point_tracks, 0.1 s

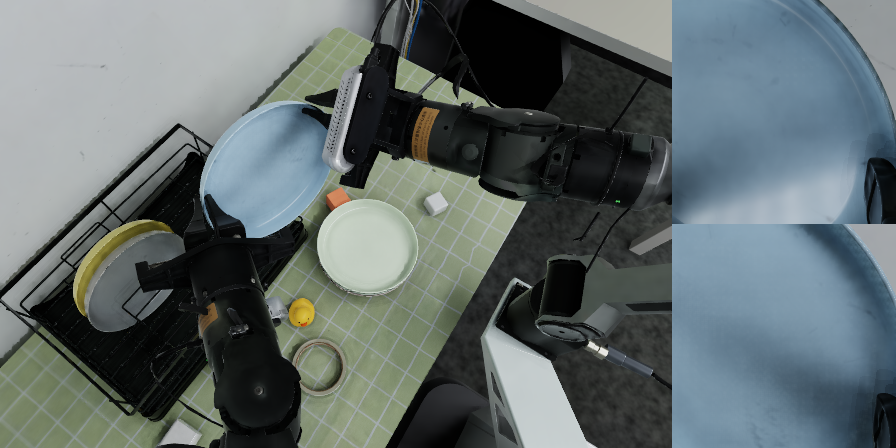R -23 -128 475, -79 -29 53, 25 -96 -16, 4. L -137 -14 453, -38 -68 62, -92 22 -33, 3. Camera 773, 2 -41 -91
0: (411.2, 127.3, 0.411)
1: (312.2, 119.2, 0.477)
2: (317.4, 97.5, 0.473)
10: (232.8, 301.2, 0.378)
11: (194.6, 212.8, 0.449)
12: (217.3, 208.2, 0.456)

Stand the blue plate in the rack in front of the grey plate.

0: (411.2, 127.7, 0.411)
1: (310.2, 128.0, 0.479)
2: (319.5, 89.2, 0.472)
10: (233.7, 301.8, 0.378)
11: (197.3, 212.8, 0.449)
12: (216.6, 208.9, 0.455)
